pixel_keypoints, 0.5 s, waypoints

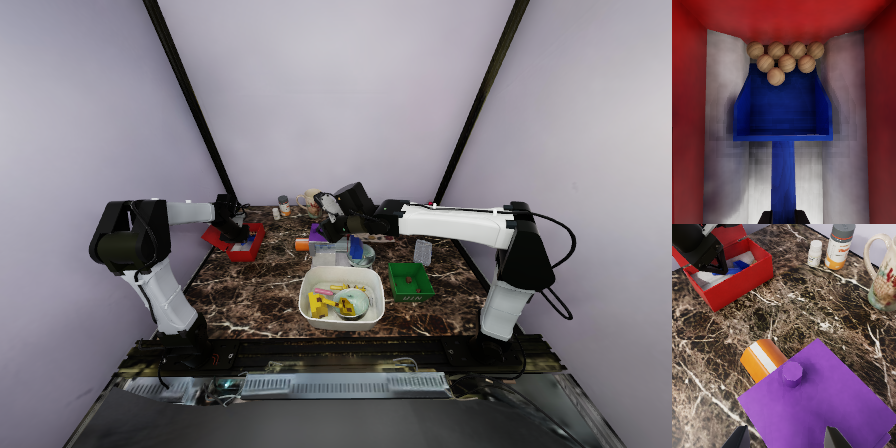R -40 11 617, -63 9 78, 65 -49 58, 41. L -400 72 817, 0 46 89, 100 -2 1, 12. Camera 643, 0 -76 -65

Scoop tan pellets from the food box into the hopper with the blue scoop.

R512500500482511505493499496 L397505518412522517408522517
